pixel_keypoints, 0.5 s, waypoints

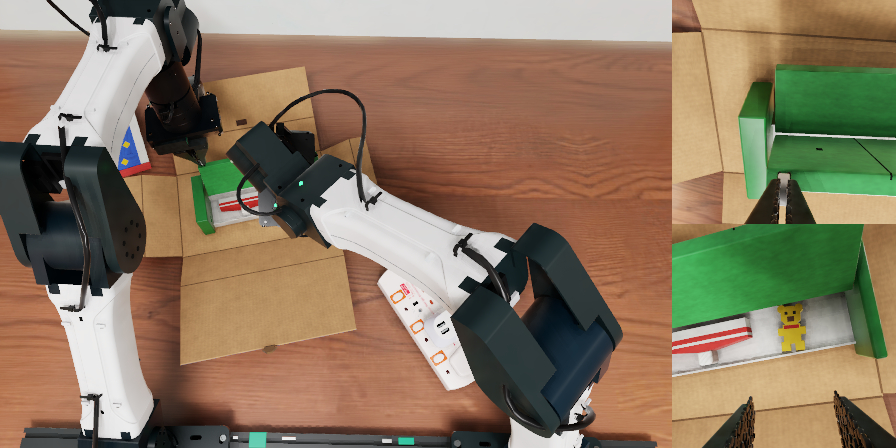R -68 -38 715, -15 -8 99, 99 -8 14, 41. L -211 -103 733, 5 49 87, 97 -22 7, 5. Camera 750, -1 -39 -92

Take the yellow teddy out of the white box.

R450460543427454534461443533 L339319500371399500358403500
